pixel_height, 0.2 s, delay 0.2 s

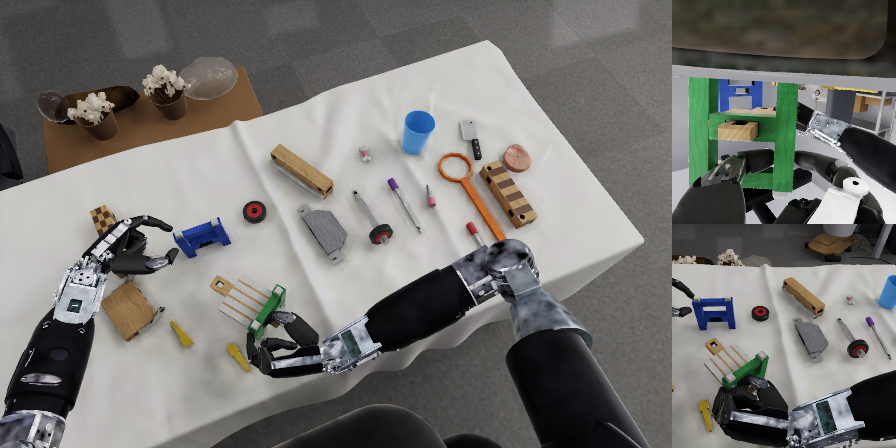R -125 702 162, -84 8 54, -53 5 -84, 15, tips 27 23 142, 16 61 140, 2 26 75, -14 30 76, -32 34 79. L -284 687 315, 87 34 35, -38 1 93, 36, tips -15 18 141, -5 77 137, 6 33 70, 22 35 69, 39 39 69. Camera 764, 1 89 45, 100 -1 0

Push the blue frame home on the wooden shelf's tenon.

R255329063500500500485i500500500 L176241068500500500497
